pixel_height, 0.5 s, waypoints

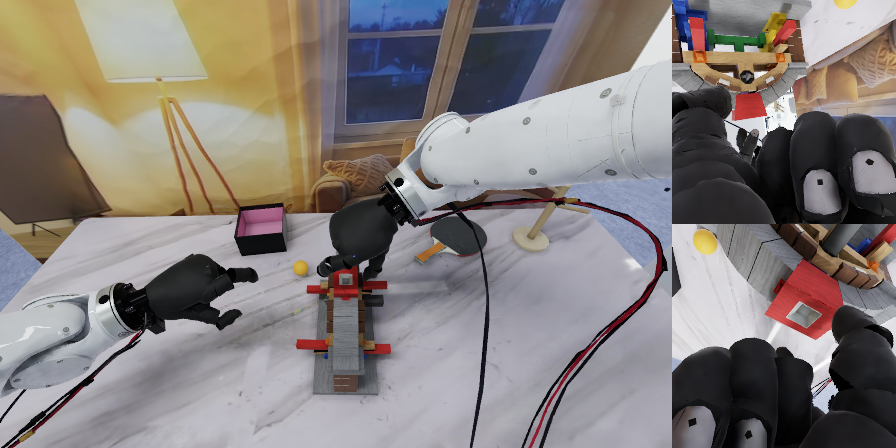R 15 394 304, -3 100 -4, 99 2 -15, 48, tips -66 -102 192, -54 -162 206, -50 -116 104, -25 -109 113, -14 -106 107. L -168 426 273, 76 65 7, 41 -56 72, 48, tips -30 109 212, -16 159 215, -23 116 122, -2 109 119, 11 106 112. Camera 619, -1 69 72, 100 2 0

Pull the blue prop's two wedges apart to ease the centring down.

R363269244491538511497t500500500i500500500m500500500l500500500 L259316149465487479490t503503499i503494497l500500500
